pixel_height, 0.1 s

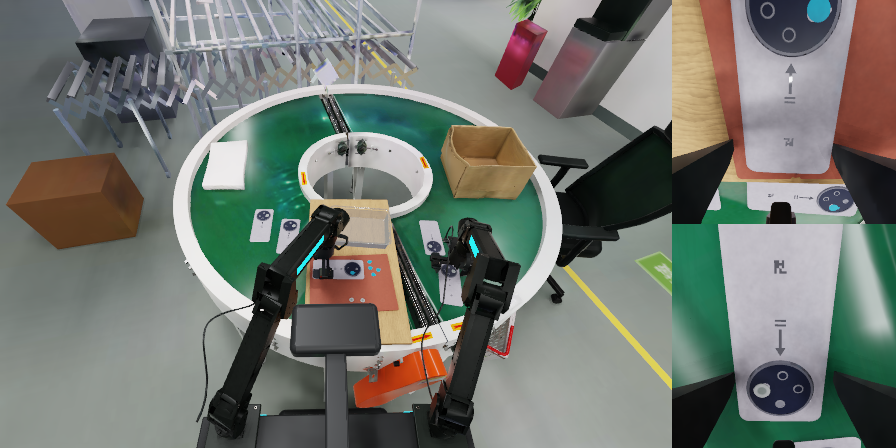R 418 910 554, 1 100 6, -99 0 15, 82. L -24 850 535, -10 99 2, 2 3 -100, 82. Camera 922, 2 76 64, 100 -2 0

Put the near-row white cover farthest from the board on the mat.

R450273012499500499502 L322267073499500498502
